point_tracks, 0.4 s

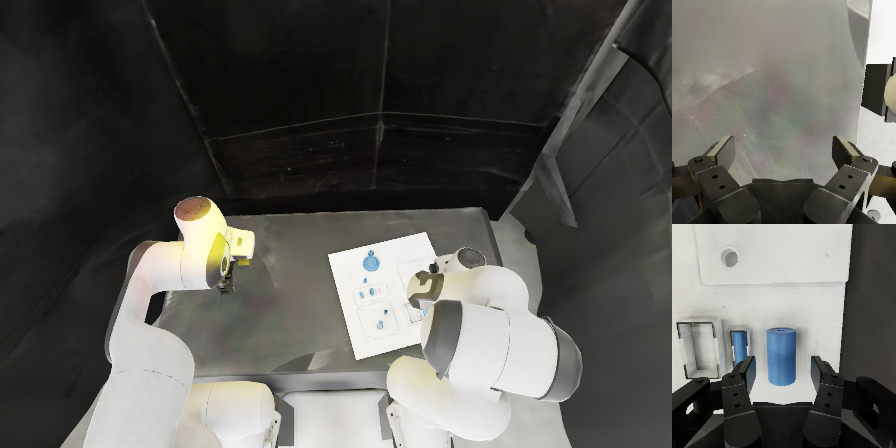R 346 255 1186, 3 52 85, 97 -21 10, 50. L -278 137 991, 0 51 86, 3 86 -51, 85. Camera 1222, -2 -52 -85
0: (451.3, 289.0, 1.084)
1: (432.2, 305.1, 1.183)
2: (452.4, 300.0, 1.189)
10: (221.8, 255.0, 0.888)
11: (231.4, 292.9, 0.964)
12: (236.0, 257.0, 1.018)

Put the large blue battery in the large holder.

0: (451.6, 289.8, 1.084)
1: (432.1, 306.2, 1.182)
2: (452.4, 301.1, 1.190)
